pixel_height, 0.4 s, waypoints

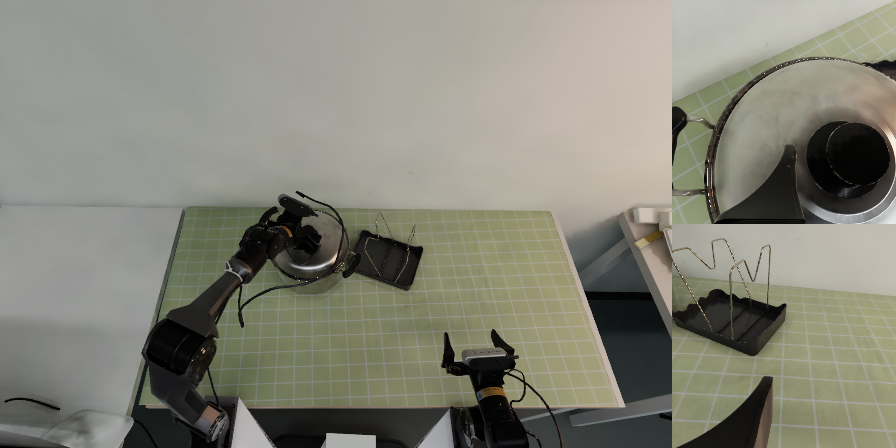R 311 897 251, -3 35 94, 100 -6 5, 100. L -78 863 510, 33 77 55, 86 0 -50, 71. Camera 1064, 0 85 53, 100 0 0

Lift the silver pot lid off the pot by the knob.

L308231189502499499499
